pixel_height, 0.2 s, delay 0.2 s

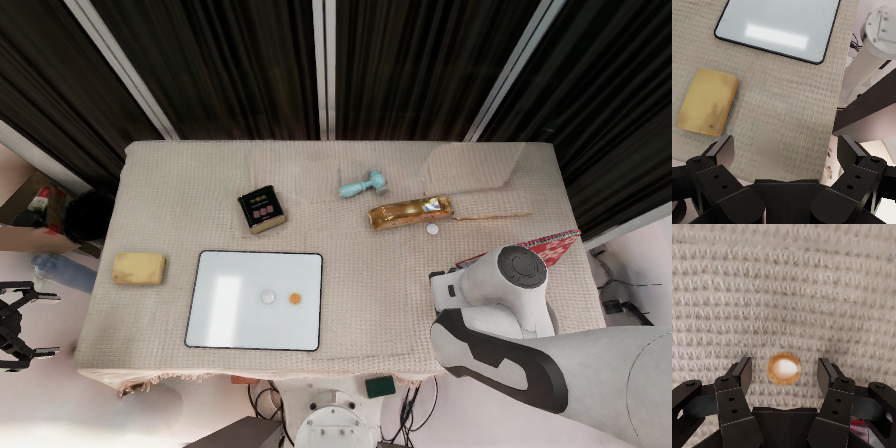R 277 824 147, 0 100 0, -9 0 100, 55. L -496 674 85, 46 88 12, 26 0 -96, 85. Camera 843, 2 92 39, 100 -2 0

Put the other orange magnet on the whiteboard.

R451306022500500500445 L054325169500500500501
